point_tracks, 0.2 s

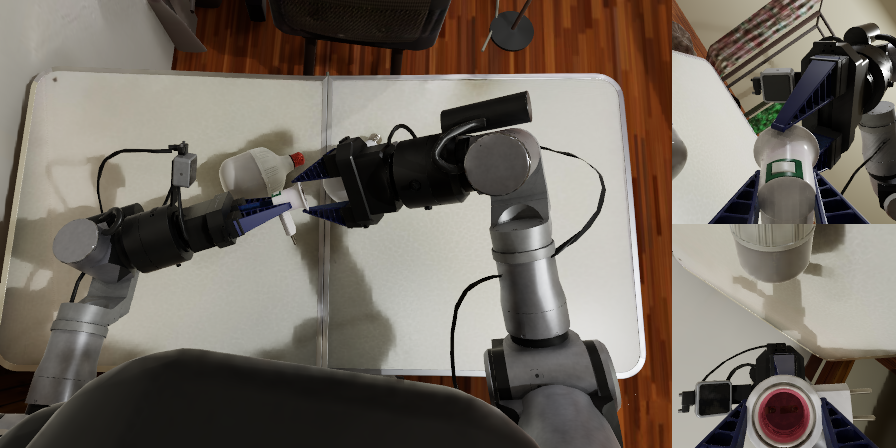R -46 -44 652, -82 7 56, 31 88 35, 46. L -76 -32 651, 95 -32 -2, 10 35 -93, 33. Camera 858, 0 -19 -98
0: (375.6, 185.1, 0.584)
1: (296.8, 173.7, 0.640)
2: (311.9, 214.5, 0.663)
10: (208.0, 228.5, 0.654)
11: (284.4, 207.7, 0.627)
12: (284.7, 196.9, 0.676)

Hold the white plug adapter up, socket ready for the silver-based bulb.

0: (375.6, 185.1, 0.584)
1: (302.0, 187.9, 0.648)
2: (306.9, 201.0, 0.655)
10: (208.0, 228.4, 0.654)
11: (284.5, 204.2, 0.642)
12: (284.6, 200.1, 0.661)
